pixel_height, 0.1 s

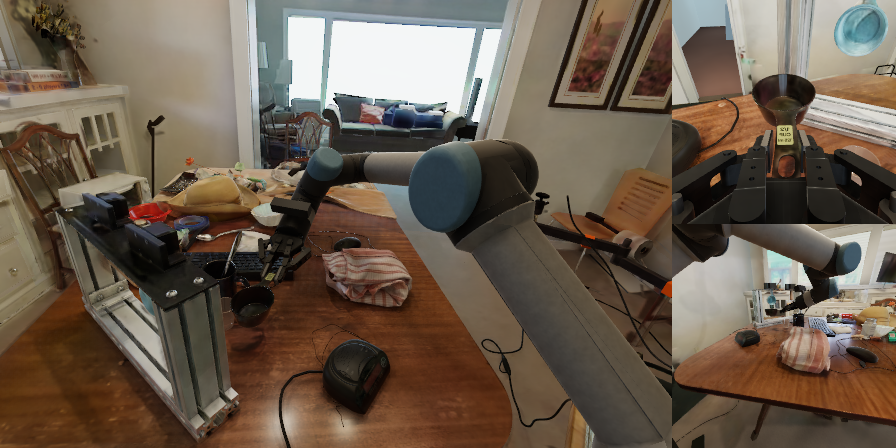R -106 424 591, -23 41 -89, -97 0 25, 21. Camera 563, 3 44 90, 100 -8 0

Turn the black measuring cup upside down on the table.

R273273141500500500479
